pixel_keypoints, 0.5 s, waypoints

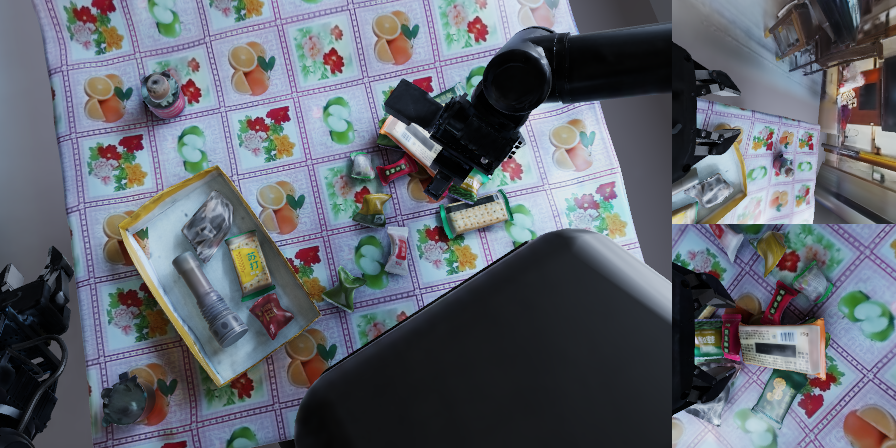R 185 -87 902, 3 16 99, 59 -80 11, 83. L -389 56 717, -29 -54 79, 92 -39 8, 50. Camera 890, 0 -20 -98

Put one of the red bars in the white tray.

R625395521593463518629387518 L188660500230548500175582500
